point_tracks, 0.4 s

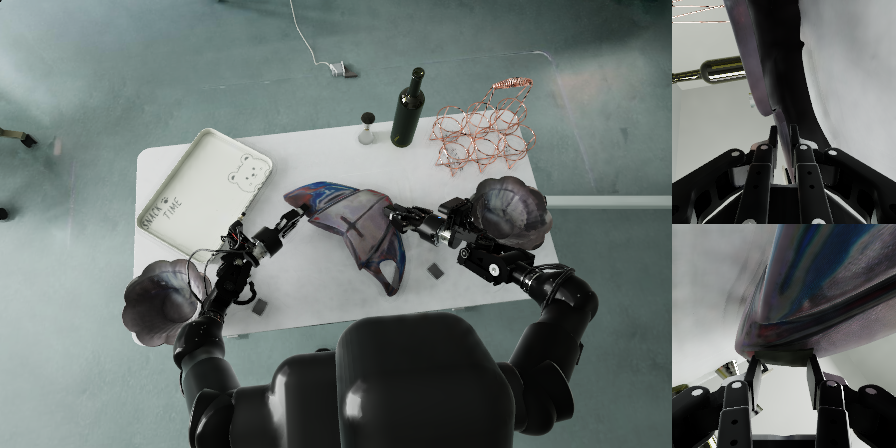R 157 -39 1156, -70 -39 60, -71 28 -65, 38. L -89 -39 1161, 67 -63 39, -21 35 91, 14. Camera 1166, -1 -31 -95
0: (429.0, 227.0, 1.085)
1: (399.2, 207.1, 1.175)
2: (386.2, 212.5, 1.137)
10: (272.4, 237.8, 1.113)
11: (302.9, 212.1, 1.177)
12: (304.7, 207.4, 1.145)

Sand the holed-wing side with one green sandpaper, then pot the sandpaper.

0: (432.7, 225.1, 1.099)
1: (396.9, 208.4, 1.172)
2: (393.1, 209.4, 1.157)
10: (272.5, 239.8, 1.119)
11: (303.2, 213.8, 1.178)
12: (304.4, 211.1, 1.160)
